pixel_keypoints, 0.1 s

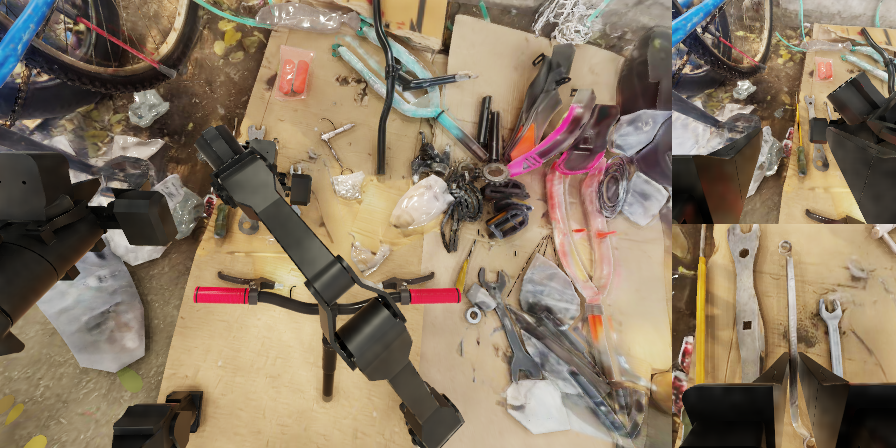R -146 -85 629, -5 -17 98, 99 9 7, 6. L -278 -48 363, -3 -59 80, 100 2 5, 59. Camera 637, 4 -24 -97

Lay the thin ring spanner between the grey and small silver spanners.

R424448513431445511440446511 L209537500314446500254443500
